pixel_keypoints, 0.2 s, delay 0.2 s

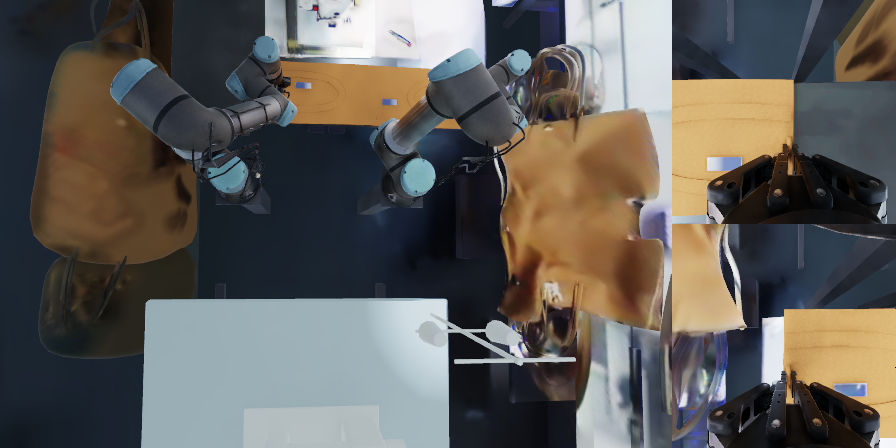R 546 -489 1543, -8 5 100, -100 -2 -8, 9. L -231 -502 1478, -8 4 100, -100 -2 -8, 9. Camera 1548, 8 -5 -100

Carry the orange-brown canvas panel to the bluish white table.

R646292477638311478633311480 L434270479430291479435291480
